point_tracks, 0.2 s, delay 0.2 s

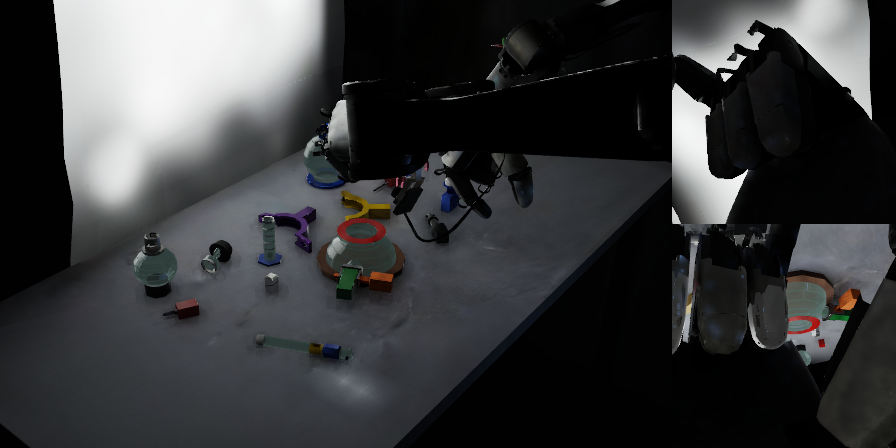R 254 -31 1330, 9 97 -21, 64 -22 -73, 56, tips 42 114 70, 45 34 77, 27 74 5, 40 74 -9, 51 73 -27. L 45 -97 1281, 5 -16 98, -99 -10 4, 14, tips 36 -92 67, 35 -52 68, 12 -75 5, 24 -76 -10, 38 -77 -26. Camera 737, 0 -86 -51
0: (492.6, 128.7, 1.356)
1: (483.7, 209.5, 1.358)
2: (522.6, 197.7, 1.303)
3: (0.042, 0.114, 0.070)
4: (0.045, 0.034, 0.077)
5: (0.027, 0.074, 0.005)
6: (0.040, 0.074, -0.009)
7: (0.051, 0.073, -0.027)
10: (365.3, 166.0, 1.163)
11: (355.5, 156.8, 1.282)
12: (378.5, 159.0, 1.280)
13: (0.036, -0.092, 0.067)
14: (0.035, -0.052, 0.068)
15: (0.012, -0.075, 0.005)
16: (0.024, -0.076, -0.010)
17: (0.038, -0.077, -0.026)

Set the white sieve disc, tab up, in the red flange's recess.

0: (461.6, 118.2, 1.365)
1: (451.3, 196.2, 1.350)
2: (482.0, 183.1, 1.301)
3: (0.042, 0.111, 0.070)
4: (0.045, 0.036, 0.076)
10: (346.3, 179.2, 1.174)
11: (336.3, 154.1, 1.285)
12: (349.9, 154.4, 1.286)
13: (0.036, -0.093, 0.067)
